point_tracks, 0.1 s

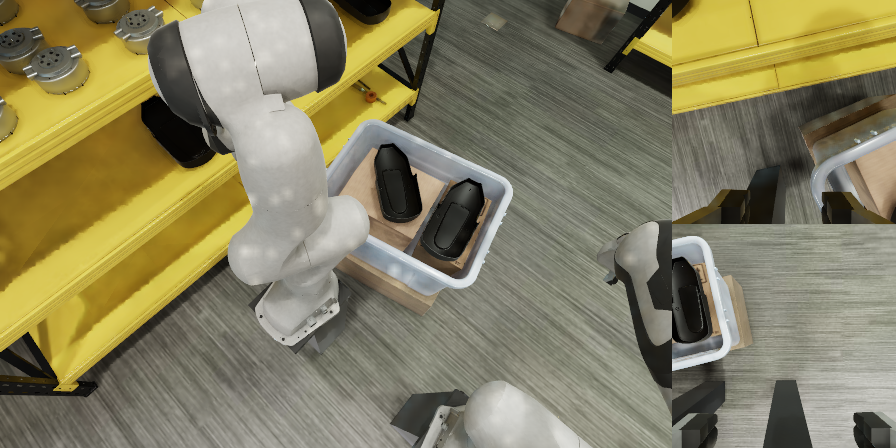R 525 126 655, -1 42 91, 72 63 -29, 78. L -181 -199 1038, 1 47 88, 84 -48 25, 39. Camera 1377, 0 -42 -91
0: (697.4, 276.1, 0.546)
1: (610.7, 277.4, 0.669)
2: (664.1, 315.8, 0.641)
10: (263.0, 121.1, 0.932)
11: (280.2, 147.4, 1.046)
12: (261.3, 156.6, 1.031)

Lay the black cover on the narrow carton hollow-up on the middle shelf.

10: (292.1, 112.8, 0.982)
11: (306.6, 136.7, 1.097)
12: (288.3, 144.6, 1.087)
